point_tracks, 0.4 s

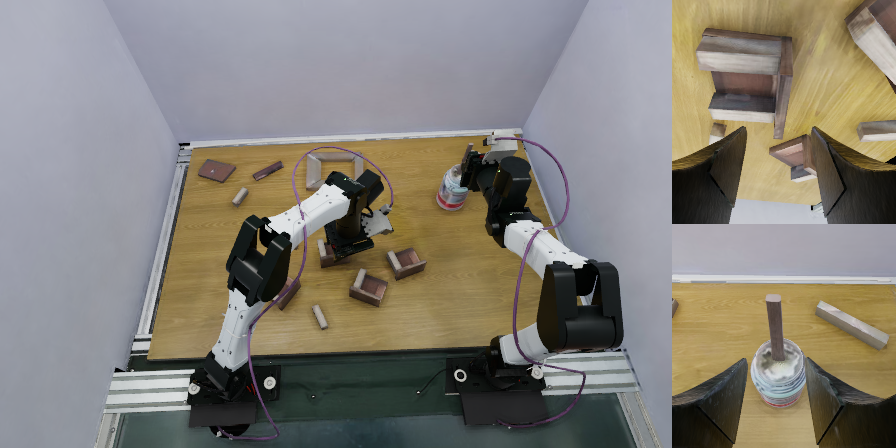R 343 -149 972, -7 -74 67, 100 -7 2, 46. L 0 67 1013, 5 51 86, 30 81 -50, 52. Camera 970, -2 -53 -85
0: (489.5, 197.3, 0.891)
1: (460.4, 165.1, 0.972)
2: (486.4, 163.2, 0.973)
10: (333.7, 226.7, 0.910)
11: (340.3, 261.8, 0.995)
12: (332.0, 238.4, 1.031)

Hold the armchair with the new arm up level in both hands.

0: (489.5, 197.3, 0.891)
1: (460.3, 165.0, 0.971)
2: (486.5, 163.2, 0.973)
10: (339.3, 231.1, 0.931)
11: (340.4, 267.3, 1.012)
12: (334.6, 243.9, 1.050)
